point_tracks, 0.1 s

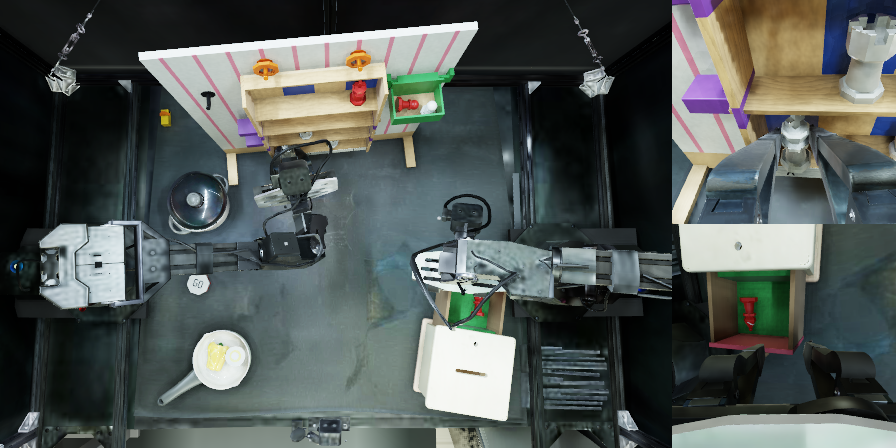R 217 107 713, 22 27 94, -96 -11 25, 36. L -94 -146 756, -23 -91 36, 97 -22 6, 17. Camera 855, 1 -11 -99
0: (461.9, 273.0, 0.600)
1: (472.8, 285.4, 0.706)
2: (440.6, 280.9, 0.720)
10: (299.2, 203.2, 0.713)
11: (296.3, 145.5, 0.757)
12: (277.4, 149.6, 0.755)

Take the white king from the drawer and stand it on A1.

0: (461.8, 272.9, 0.600)
1: (472.8, 285.3, 0.706)
2: (440.4, 280.9, 0.720)
10: (298.5, 198.0, 0.713)
11: (291.3, 141.4, 0.756)
12: (281.1, 143.5, 0.755)
